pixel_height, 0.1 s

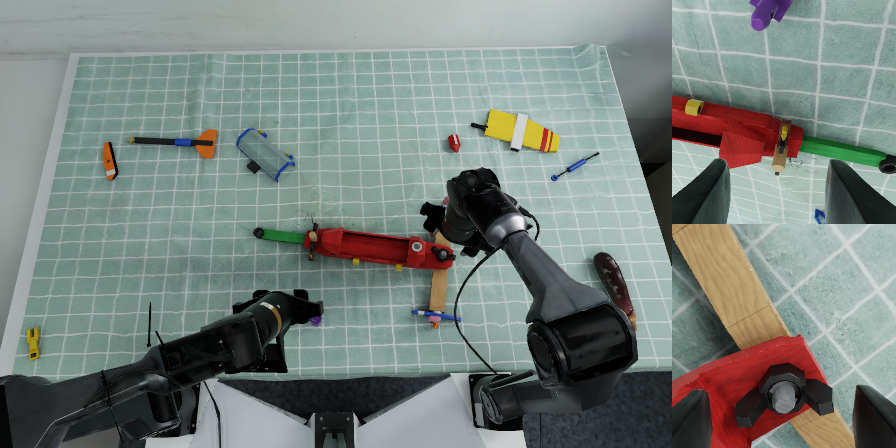R 226 826 281, 8 100 -2, 80 -7 -60, 59. L -76 774 158, 20 87 45, -98 22 2, 39. Camera 928, 0 93 36, 100 0 0

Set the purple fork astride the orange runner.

R451241101500500500501 L284285173494477490501
